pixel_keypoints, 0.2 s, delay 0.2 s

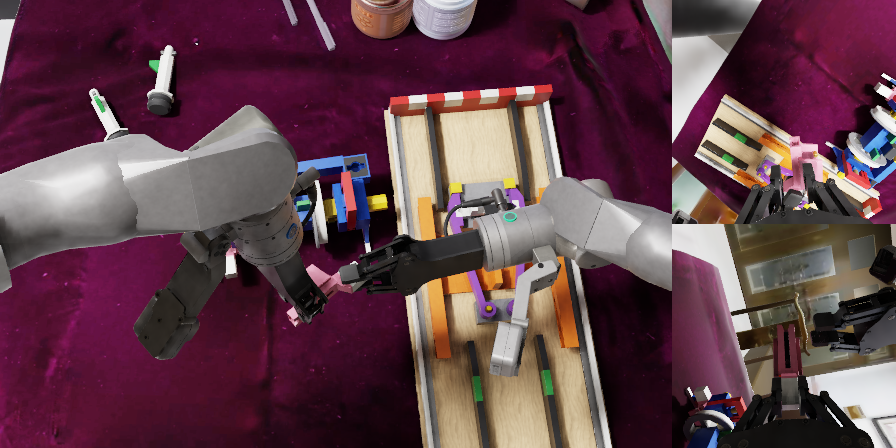R 15 57 909, -97 22 -1, -10 -48 -87, 14. L -37 75 860, 14 46 88, -64 -63 43, 21. Camera 1113, 0 -32 -95

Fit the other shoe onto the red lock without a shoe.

R630569517517594509517578523 L447442507461502508481543512
